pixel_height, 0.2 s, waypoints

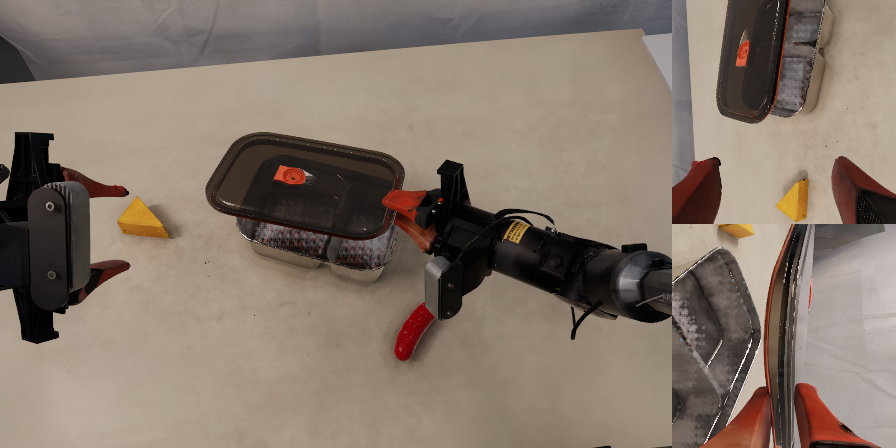R 70 549 344, -80 27 54, -13 -95 28, 15. L -201 434 248, 48 71 51, -3 60 -80, 60. Camera 717, 0 86 50, 100 0 0

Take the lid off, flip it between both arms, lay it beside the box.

R375206180479494512485 L111230282500500500499
